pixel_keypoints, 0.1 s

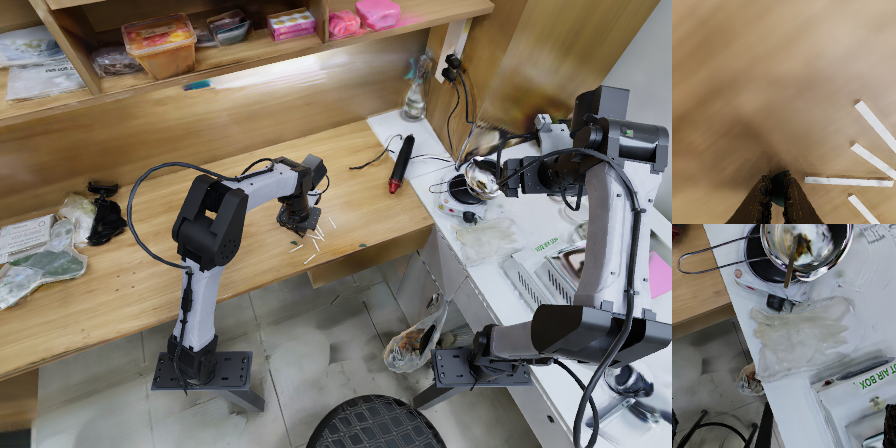R 372 -75 701, 0 10 99, 100 -1 0, 94. L -93 22 986, 1 53 85, 96 23 -16, 9. Camera 857, 0 -54 -84

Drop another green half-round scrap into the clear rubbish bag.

R728420500 L482482427494517439487512441
